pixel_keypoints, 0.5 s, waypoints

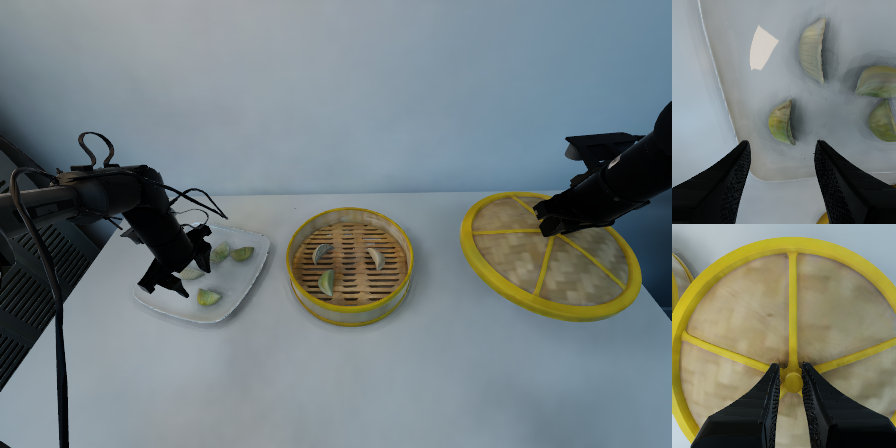R 343 4 467, 0 43 90, 99 -9 5, 18. L -272 104 566, 4 70 71, 43 -65 62, 52. Camera 549, -4 -69 -73

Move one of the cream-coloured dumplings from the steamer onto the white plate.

R783441500712504501724503499 L330518487374559493343606488
